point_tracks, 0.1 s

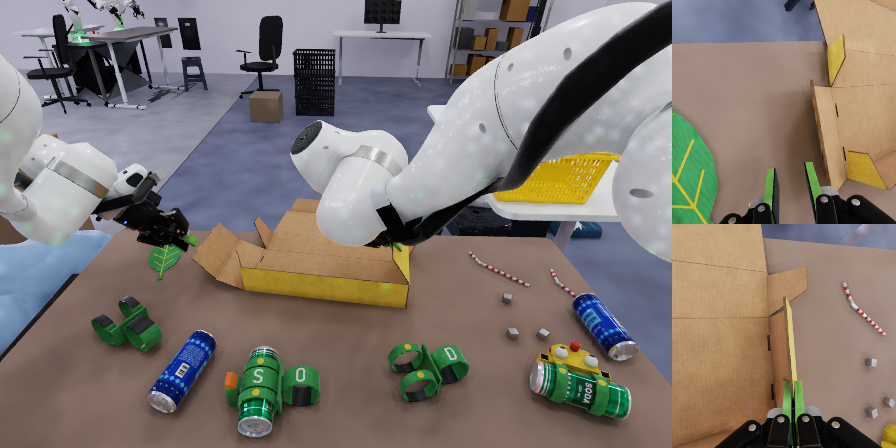R 130 47 814, 52 51 68, 85 -35 -39, 4. L -352 45 891, 58 53 63, 82 -41 -41, 30. Camera 595, 1 -84 -54
0: (370.7, 216.6, 0.732)
1: (391.1, 247.5, 0.819)
2: (401.2, 244.0, 0.810)
10: (141.7, 215.8, 0.816)
11: (194.3, 239.0, 0.881)
12: (180.5, 247.2, 0.901)

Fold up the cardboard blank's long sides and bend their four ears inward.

0: (367.8, 221.1, 0.736)
1: (388.4, 251.7, 0.822)
2: (396.9, 248.9, 0.815)
10: (147.0, 221.7, 0.827)
11: (198.6, 244.0, 0.892)
12: (185.0, 252.0, 0.912)
